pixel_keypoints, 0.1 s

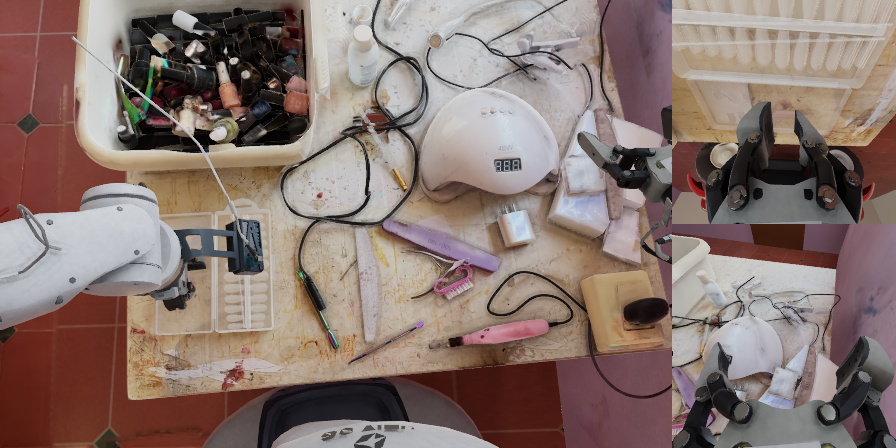R 348 -130 723, -32 -79 51, 94 -32 10, 126. L -204 78 832, 4 25 97, 14 96 -25, 22. Camera 853, 0 -26 -96

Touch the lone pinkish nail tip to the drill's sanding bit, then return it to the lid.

L326561507355604507353566505
